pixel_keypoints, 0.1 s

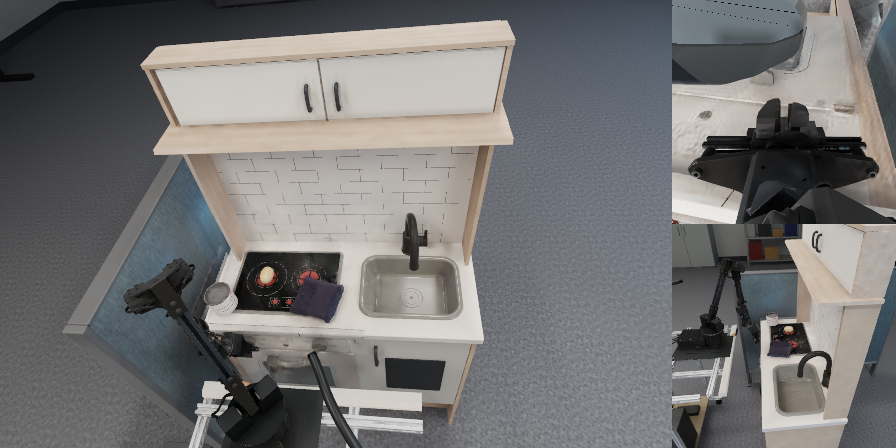R -217 309 969, 30 36 88, -95 11 28, 9. Camera 829, -12 -67 -73

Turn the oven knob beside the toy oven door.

R384683500415689501408690499
